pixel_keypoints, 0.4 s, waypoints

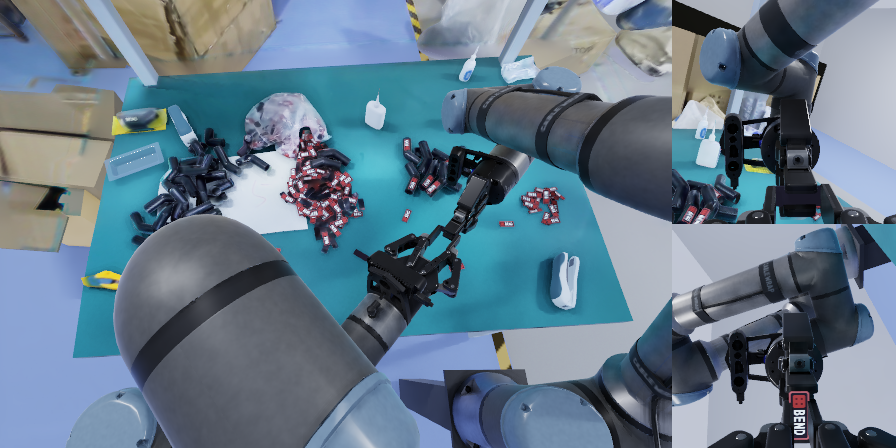R 201 11 601, -66 65 -39, 15 62 77, 13. L 189 23 595, 66 -64 39, 74 45 -51, 33. Camera 761, 0 -39 -92

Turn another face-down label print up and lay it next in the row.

R648447500616504508614515492 L569594500628534492591505508
